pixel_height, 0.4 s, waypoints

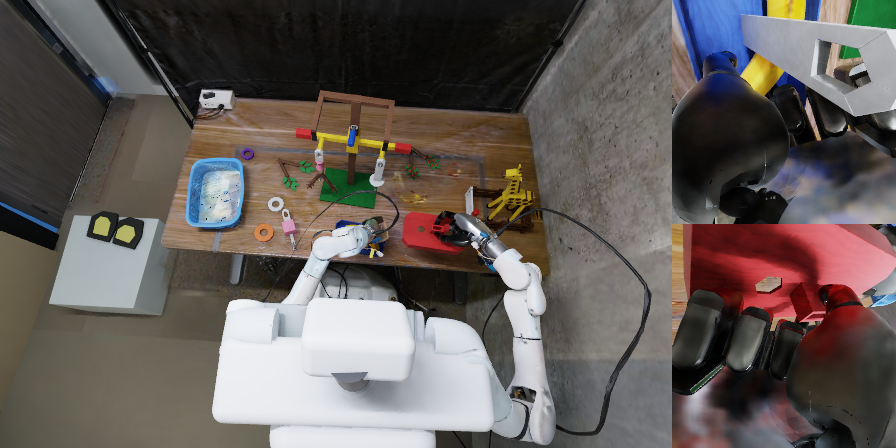R 317 1034 384, -65 75 11, -19 -1 -98, 18, tips -25 -147 237, -25 -174 238, -7 -144 142, 13 -145 137, 32 -150 128. L 119 1223 415, -28 95 17, 75 10 65, 45, tips -37 141 234, -37 197 234, -12 152 144, 5 158 133, 24 163 123. Camera 1254, 0 93 36, 100 0 0

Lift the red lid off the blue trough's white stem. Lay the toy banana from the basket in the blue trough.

R436229220500500500482t500500500i500500500 L370238056500500500502t500500500i500500500
